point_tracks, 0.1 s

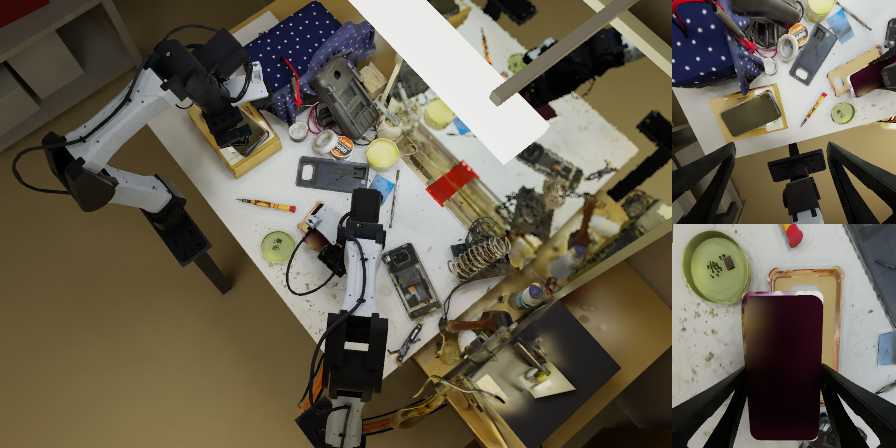R 6 51 1339, -26 10 96, 62 -75 24, 73. L -199 -205 1217, 22 20 95, 38 88 -28, 98. Camera 1338, 0 -30 -95
0: (354.7, 243.8, 1.224)
1: (325.2, 263.8, 1.327)
2: (351.7, 231.4, 1.350)
10: (209.4, 95.3, 1.103)
11: (245.1, 145.1, 1.201)
12: (224.8, 95.3, 1.234)

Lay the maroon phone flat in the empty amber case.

0: (354.2, 242.9, 1.223)
1: (325.4, 261.8, 1.327)
2: (349.7, 231.5, 1.349)
10: (209.4, 95.3, 1.103)
11: (245.2, 145.2, 1.201)
12: (224.8, 95.2, 1.233)
